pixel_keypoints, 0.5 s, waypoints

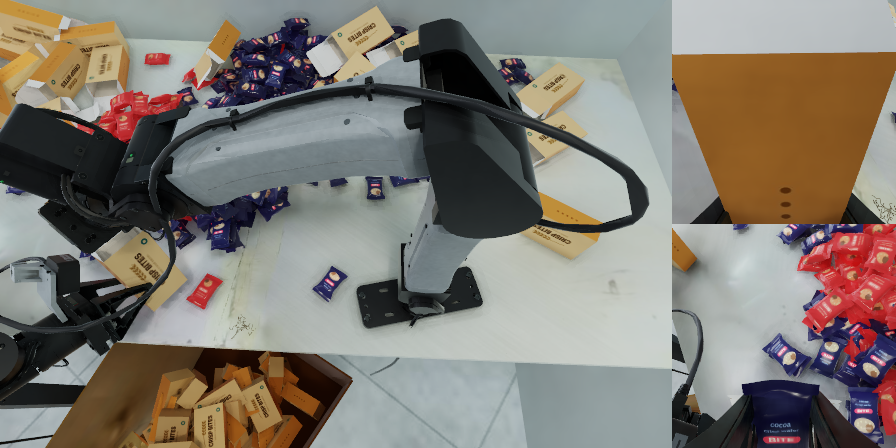R -317 -20 462, -71 5 70, 49 -68 55, 29. L -297 93 537, 59 -48 65, 79 20 -57, 40. Camera 599, 0 -43 -90

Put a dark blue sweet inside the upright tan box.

R299488559256514550282481542 L213677499311602502294585497
